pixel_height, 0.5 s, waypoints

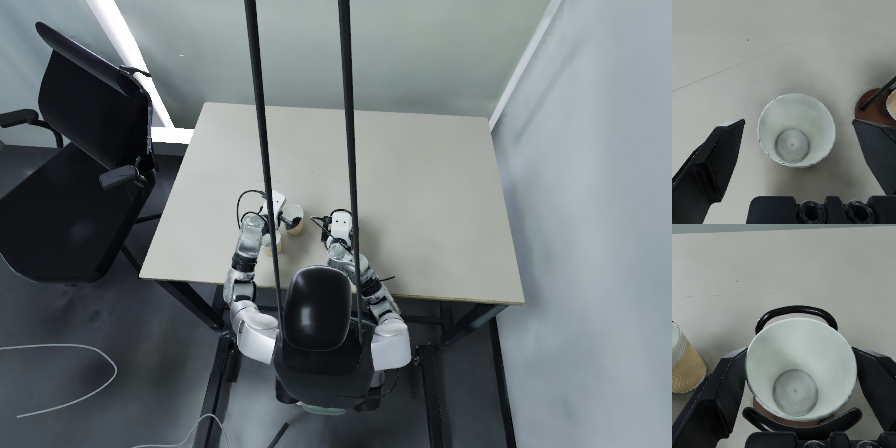R 27 914 540, 9 41 91, 99 0 -10, 71. L -130 912 580, 45 58 68, 83 0 -55, 81. Camera 1029, 1 86 51, 100 -1 0

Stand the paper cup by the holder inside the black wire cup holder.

R341227097501500499497 L289212117500500500501
